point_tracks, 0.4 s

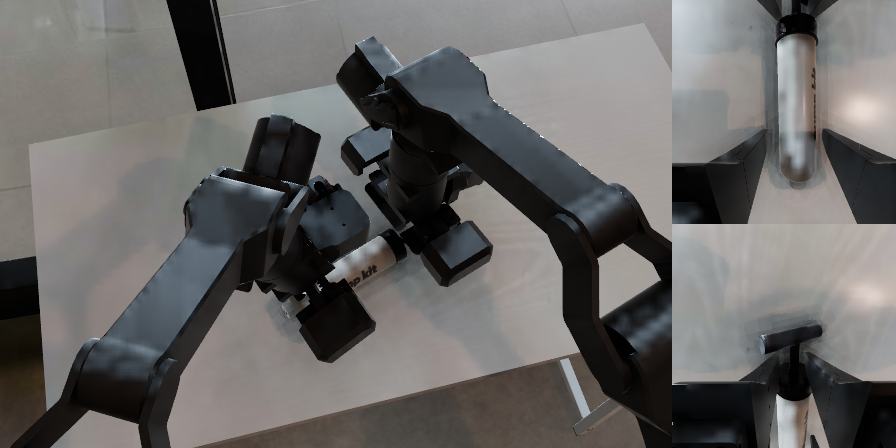R 78 10 818, 1 48 88, 54 74 -41, 23. L -17 63 787, 29 28 91, 54 74 -40, 49. Camera 759, 0 -46 -89
0: (416.7, 174.1, 0.713)
1: (396.3, 218.6, 0.827)
2: (419.1, 247.8, 0.809)
10: (278.3, 256.1, 0.678)
11: (337.5, 309.7, 0.774)
12: (302.5, 258.7, 0.801)

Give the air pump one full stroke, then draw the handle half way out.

0: (416.1, 179.2, 0.720)
1: (401.9, 230.4, 0.829)
2: (412.4, 243.9, 0.821)
10: (281.3, 258.1, 0.685)
11: (331.8, 299.4, 0.787)
12: (312.0, 271.1, 0.802)
